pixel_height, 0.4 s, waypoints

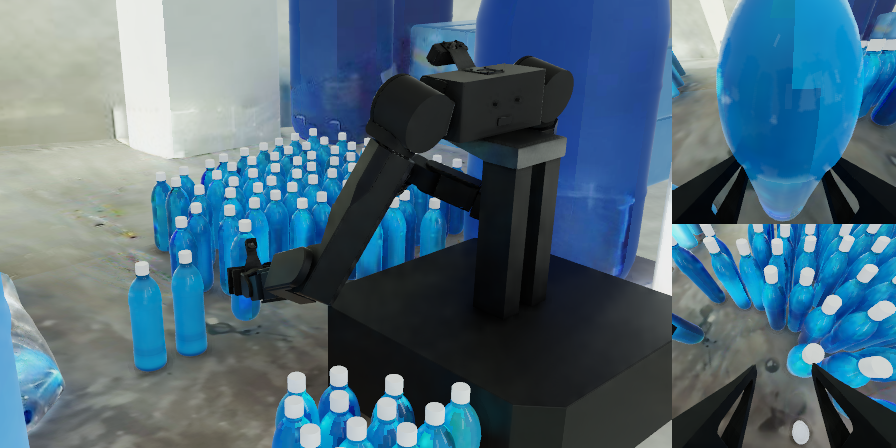R 95 652 1980, -60 67 43, 58 0 81, 63. L -232 786 1781, -35 20 92, 93 0 36, 70. Camera 954, 0 34 94, 100 0 0

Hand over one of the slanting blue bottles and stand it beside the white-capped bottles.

R376197304502512503501 L238280157498491499459
